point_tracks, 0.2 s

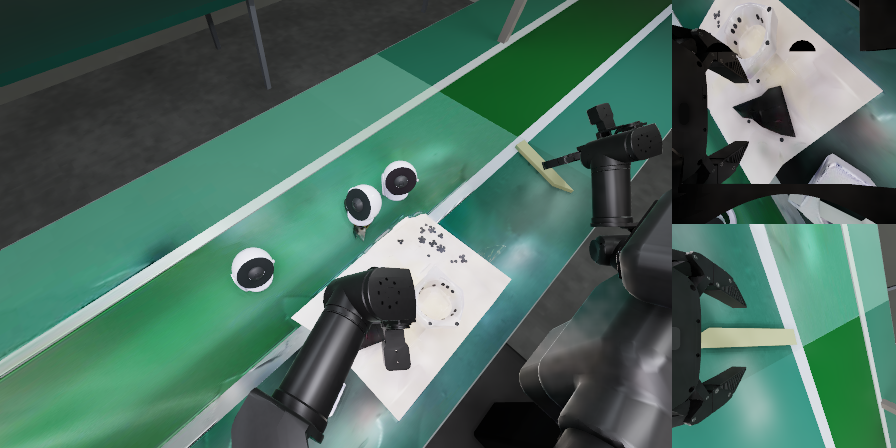R 754 -212 1025, -17 5 98, 94 -29 18, 108. L 95 219 756, -1 28 96, -100 4 -2, 108. Camera 807, 0 -52 -85
0: (587.1, 153.2, 0.907)
1: (537.3, 167.8, 1.013)
2: (566.9, 158.5, 1.036)
10: (380.0, 309.1, 0.641)
11: (348.1, 310.3, 0.755)
12: (397.6, 307.8, 0.758)

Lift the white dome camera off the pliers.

0: (587.2, 153.2, 0.907)
1: (537.3, 167.8, 1.013)
2: (566.9, 158.6, 1.036)
10: (377.2, 290.4, 0.671)
11: (342.6, 290.1, 0.781)
12: (389.3, 287.4, 0.796)
